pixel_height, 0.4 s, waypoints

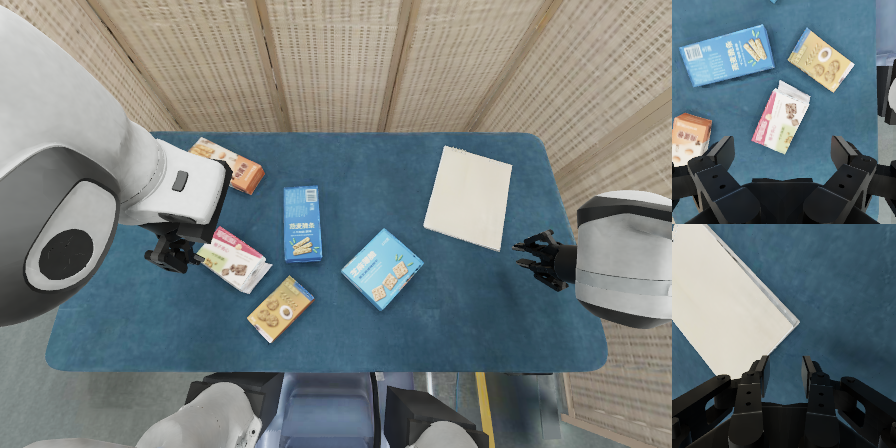R 445 638 164, -17 91 39, 34 42 -84, 30. L -205 419 147, 0 100 3, -15 3 -99, 85. Camera 748, 0 94 35, 100 0 0

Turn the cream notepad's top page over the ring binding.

R523254090503495500501
